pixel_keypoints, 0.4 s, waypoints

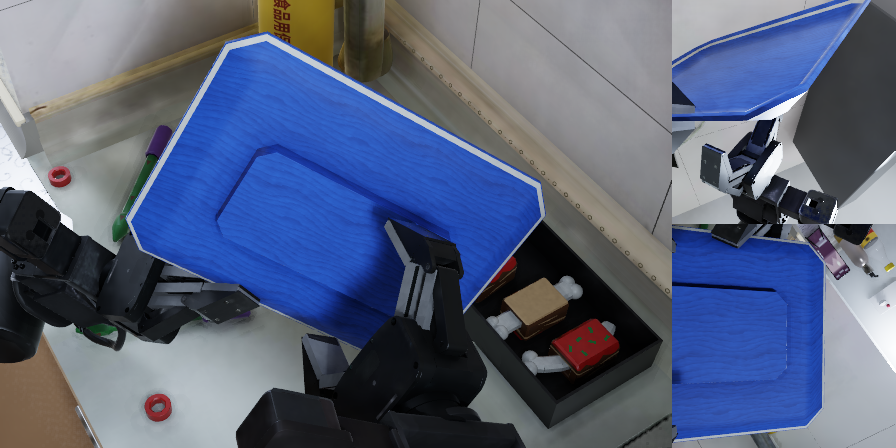R 12 34 662, -32 -66 67, 50 -72 -47, 101. L -74 49 745, 79 -1 -61, -30 87 -40, 4. Camera 829, 0 -65 -76

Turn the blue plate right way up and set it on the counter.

R739715506626679524731492574 L289567522396642549403607537
